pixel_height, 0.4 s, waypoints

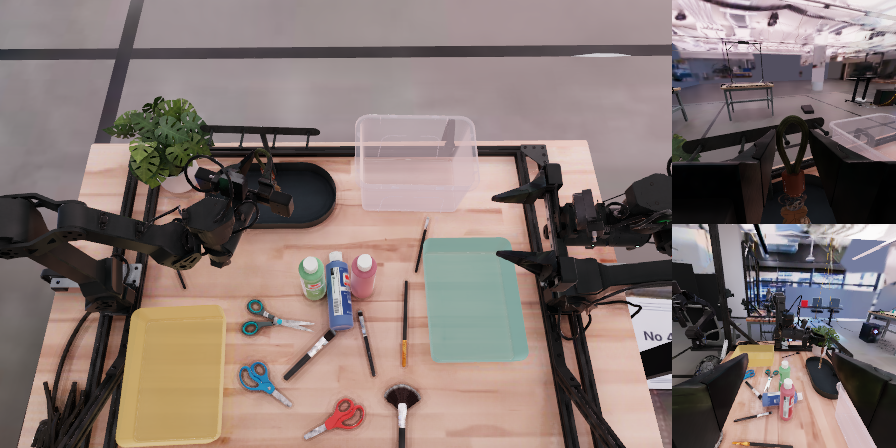R 231 658 302, -100 4 4, 4 -4 100, 80. L -152 793 501, 32 1 95, 95 2 -32, 32. Camera 1023, -1 91 42, 100 1 0

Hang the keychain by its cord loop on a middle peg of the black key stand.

R502226365500500500500 L265160214500500499468
